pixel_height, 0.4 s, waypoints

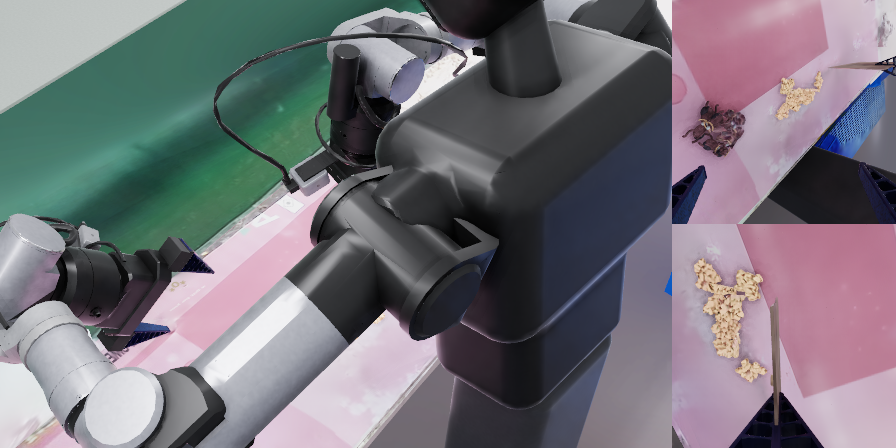R 19 1009 1011, -15 98 -9, -53 0 85, 1. L -198 960 819, 51 68 52, 59 -72 36, 102. Camera 1162, 0 71 71, 100 0 0

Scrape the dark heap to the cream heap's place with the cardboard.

R345217157479512501499 L195290200507497492495
